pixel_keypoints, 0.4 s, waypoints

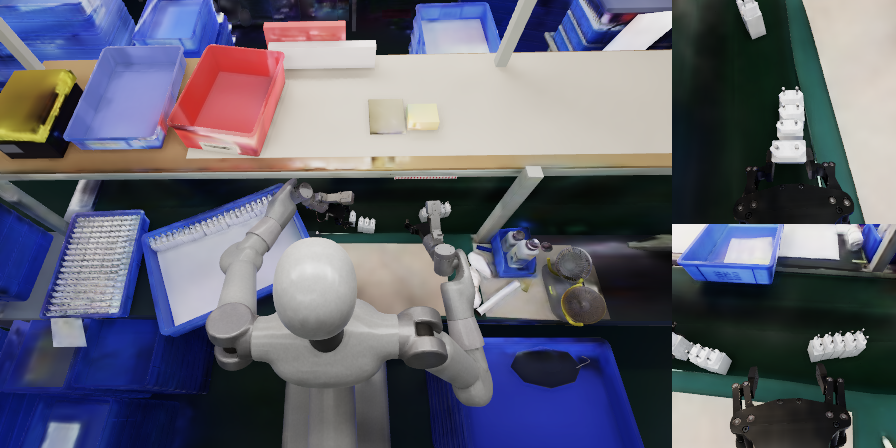R 301 -9 1298, -10 -47 88, 99 -14 4, 71. L 53 -23 1426, 73 33 60, -8 92 -39, 37. Camera 1313, -2 -46 -89

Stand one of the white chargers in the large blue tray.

R593521500570499500594494500 L476481454499484475498477462
